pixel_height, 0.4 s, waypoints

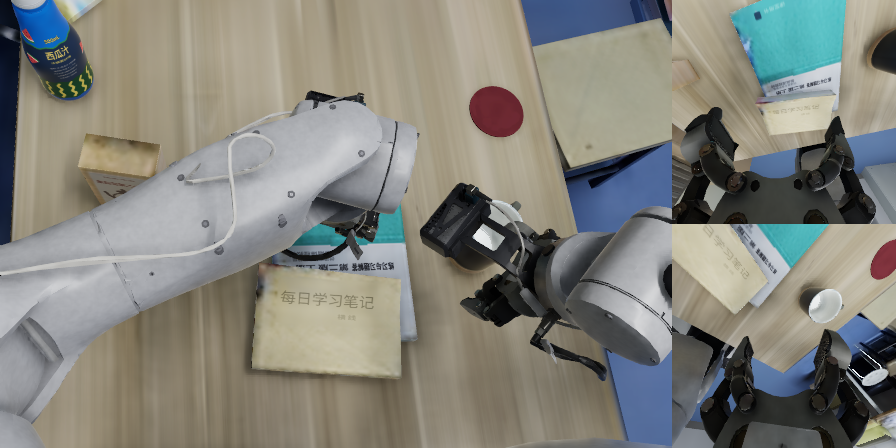R 278 648 163, -9 96 25, 62 -15 77, 88. L 88 702 235, 3 99 11, 98 -1 -19, 121. Camera 859, 15 94 31, 99 -15 0

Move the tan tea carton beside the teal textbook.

R474293175489488489499 L289190220505497500500
